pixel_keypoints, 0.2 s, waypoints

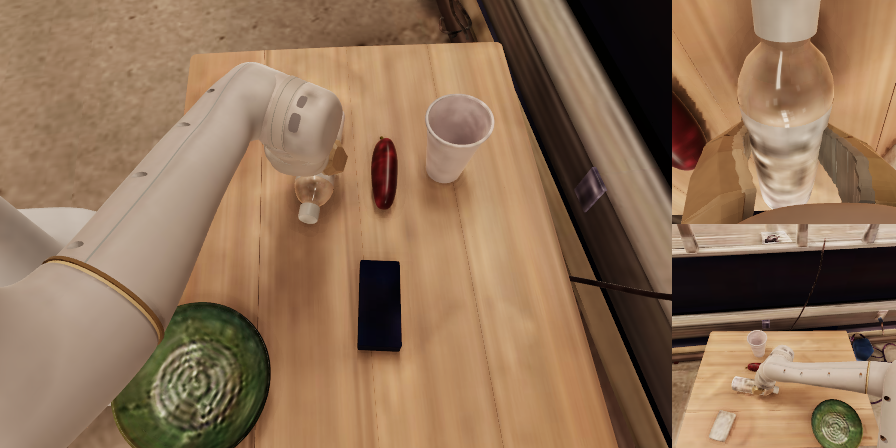R -27 -98 779, 7 10 99, -99 -12 8, 68. Camera 680, -1 -46 -89

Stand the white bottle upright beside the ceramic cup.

R473365474497401480468397476
